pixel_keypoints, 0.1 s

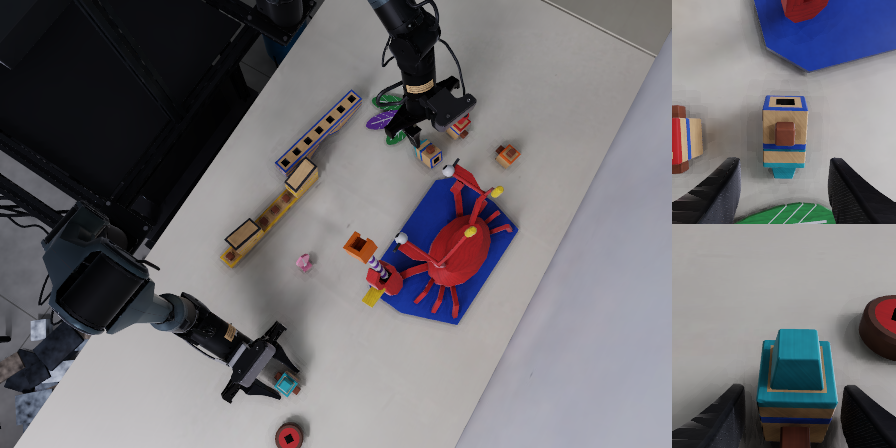R -99 292 900, 70 61 36, -60 78 -17, 51. L 175 -178 937, 25 50 83, -78 61 -13, 51. Camera 964, 0 -21 -98

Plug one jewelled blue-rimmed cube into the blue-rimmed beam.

R399682503459710504438753505 L583297498575382497605347498
